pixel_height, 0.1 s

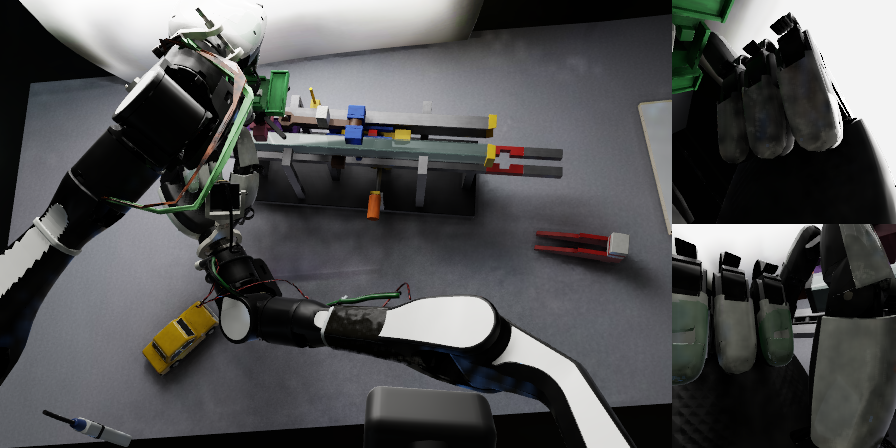R -201 663 330, 59 13 80, 80 -20 -57, 6, tips 48 88 65, 49 57 70, 23 76 8, 36 74 -7, 49 74 -22. L -177 611 358, 36 93 -2, 9 -2 100, 40, tips 26 -111 65, 26 -45 68, 13 -81 2, 28 -79 -10, 44 -78 -23. Camera 852, -10 95 29, 99 11 0

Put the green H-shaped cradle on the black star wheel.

R237131189500500500494t500500500i500500500m500500500 L245092240499501501460t500500500r500500500
